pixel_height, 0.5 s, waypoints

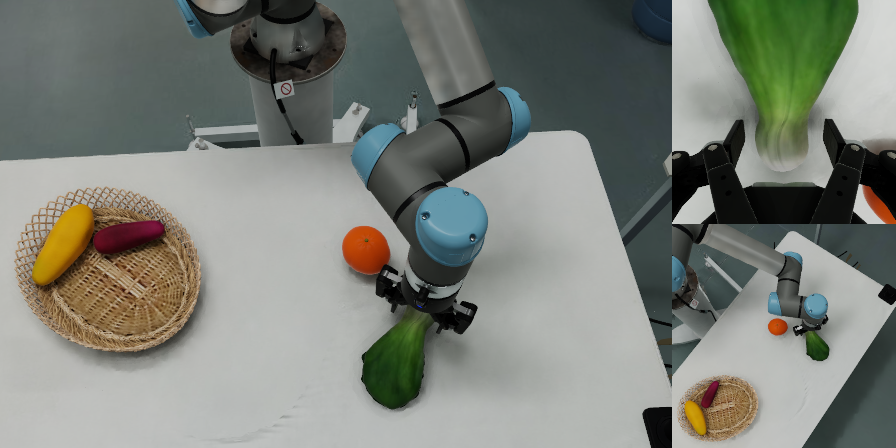R 129 864 305, 0 100 0, -89 0 46, 72. Camera 887, 1 88 47, 100 -1 0

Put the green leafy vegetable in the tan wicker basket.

R417317022500500500458
